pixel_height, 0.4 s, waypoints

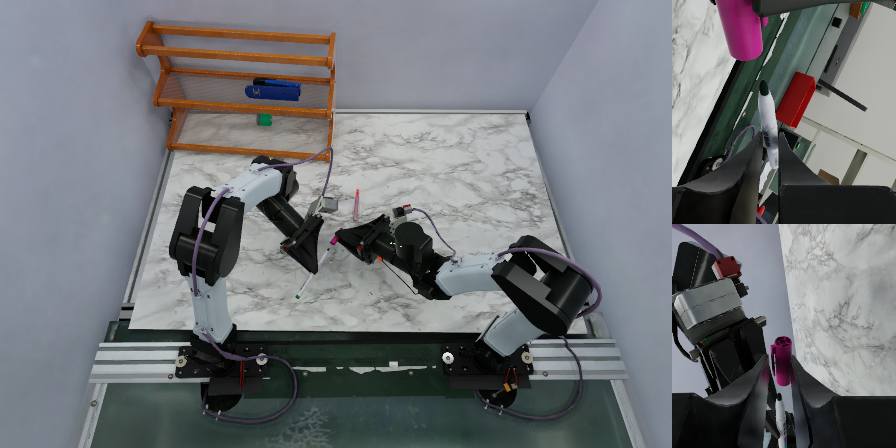R 17 819 428, -73 25 63, 20 97 -15, 14. L -45 814 345, 69 49 -54, 43 -87 -24, 11. Camera 941, 1 87 49, 100 -1 0

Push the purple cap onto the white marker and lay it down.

R341236122500500500486 L314267123501502500489
